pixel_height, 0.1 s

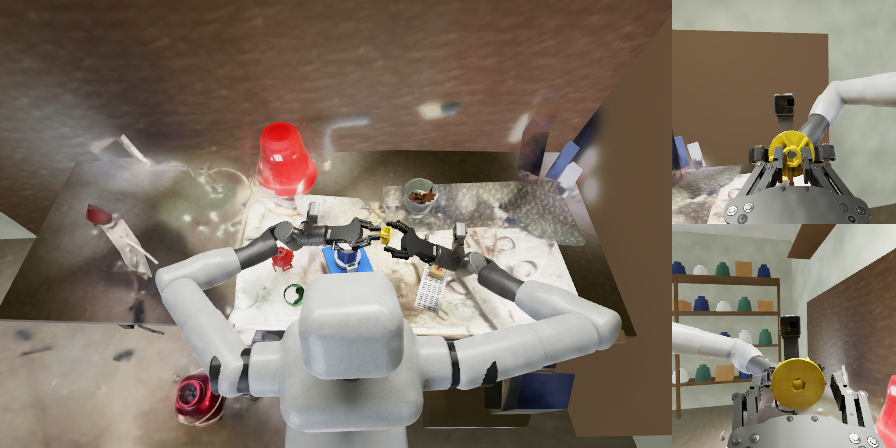R 135 818 457, -90 -42 14, 16 0 99, 68. L 99 810 463, 92 -35 -16, -15 5 -99, 18. Camera 1135, -1 86 52, 100 1 0

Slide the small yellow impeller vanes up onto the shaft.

R390236318500500500501 L372232326500500503482
